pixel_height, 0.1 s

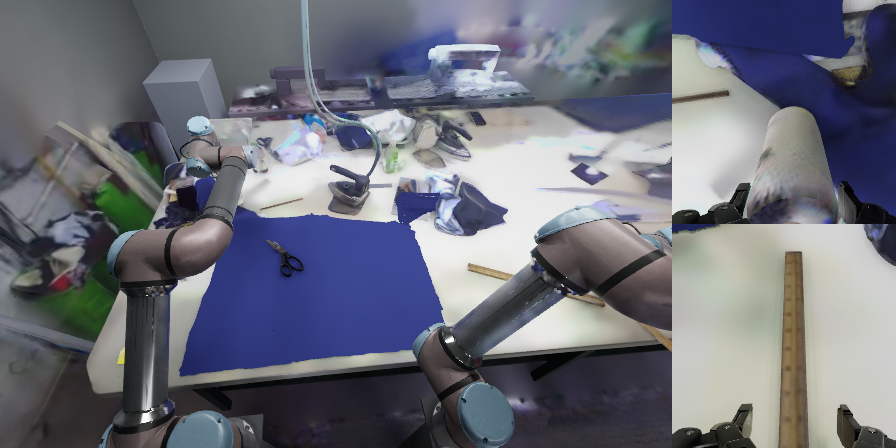R 752 897 547, -44 88 16, 35 0 94, 70. L -479 783 997, -7 94 34, -98 0 -20, 73. Camera 969, -1 74 67, 100 2 0

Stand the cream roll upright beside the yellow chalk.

R560279071500500500500 L225171213501500500460
